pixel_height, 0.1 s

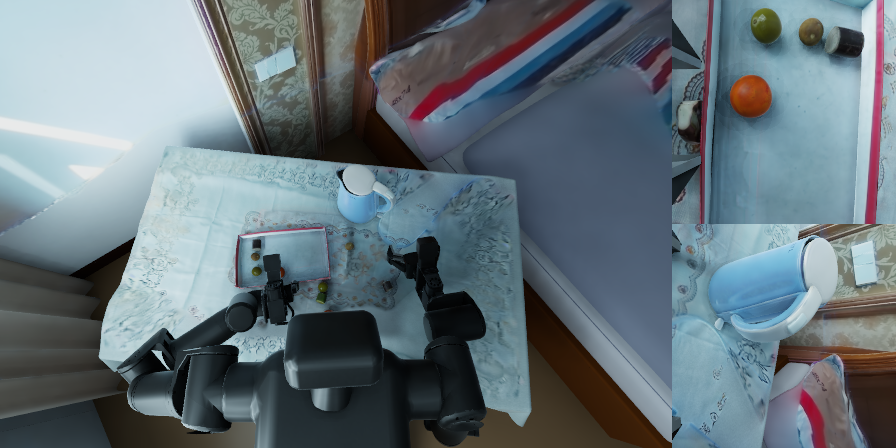R 202 999 304, -14 55 82, 99 1 17, 107. L -185 1151 202, -6 92 39, 99 0 15, 64. Camera 1219, -1 94 34, 100 1 0

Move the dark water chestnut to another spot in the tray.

L285290064500500500501
